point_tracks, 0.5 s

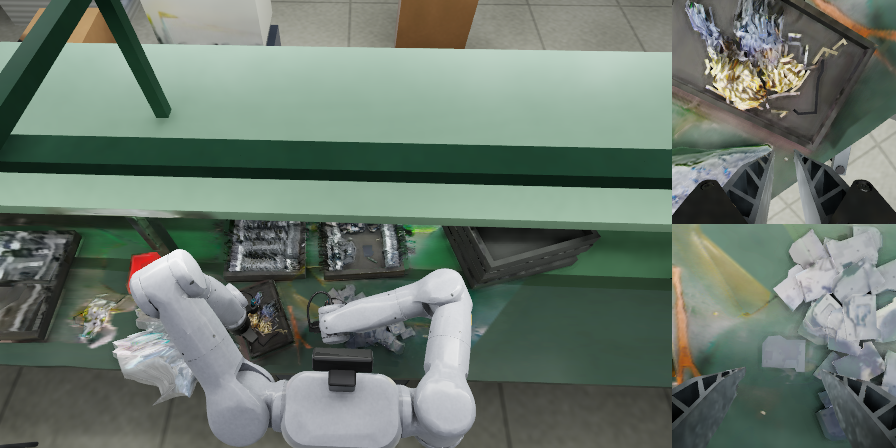R -17 337 1338, -3 27 96, 99 -12 7, 58. L -291 350 1284, 0 52 86, 75 56 -35, 15. Camera 1382, -1 -52 -86
0: (331.7, 324.9, 1.223)
1: (319.2, 327.7, 1.335)
2: (342.6, 324.5, 1.341)
10: (236.1, 322.9, 1.181)
11: (248.0, 338.3, 1.278)
12: (240.5, 330.9, 1.290)

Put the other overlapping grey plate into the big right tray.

0: (331.5, 326.7, 1.222)
1: (319.0, 329.8, 1.334)
2: (342.6, 326.3, 1.339)
10: (236.1, 322.8, 1.181)
11: (248.1, 338.3, 1.278)
12: (240.5, 330.8, 1.290)
